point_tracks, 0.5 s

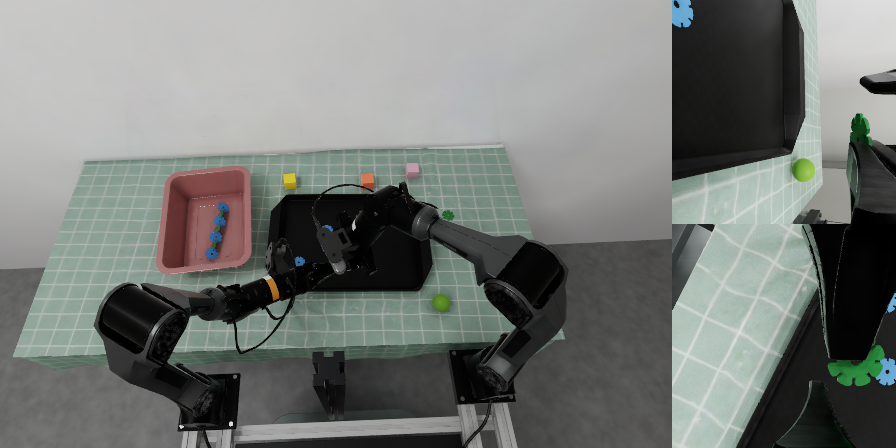R 18 74 863, -30 49 82, -44 -83 33, 47. L -15 100 862, 84 -26 48, 33 -47 -82, 1. Camera 932, -1 -49 -87
0: (363.6, 231.8, 0.765)
1: (351.1, 270.2, 0.852)
2: (337.6, 244.4, 0.874)
10: (280.2, 286.7, 0.804)
11: (330.6, 267.0, 0.853)
12: (327.7, 270.5, 0.870)

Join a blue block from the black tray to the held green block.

0: (357.2, 213.5, 0.799)
1: (341.6, 250.3, 0.888)
2: (345.4, 224.7, 0.920)
10: (278.4, 288.1, 0.802)
11: (329.8, 271.3, 0.852)
12: (325.1, 268.3, 0.868)
